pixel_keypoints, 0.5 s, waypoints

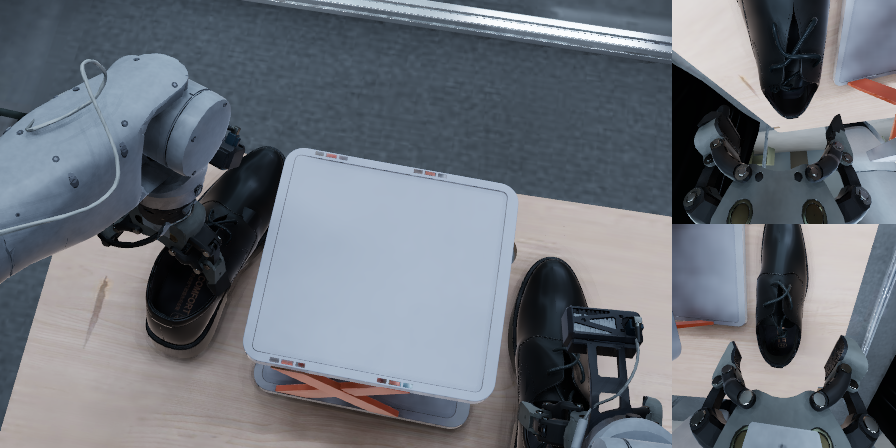R 254 196 909, 3 -4 100, 100 8 -3, 120. L -181 42 970, -12 56 82, 87 46 -18, 120. Camera 1048, 0 -36 -93

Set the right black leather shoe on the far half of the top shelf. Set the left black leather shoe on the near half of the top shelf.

R748841565656782557788800556 L344495558401623553295540551
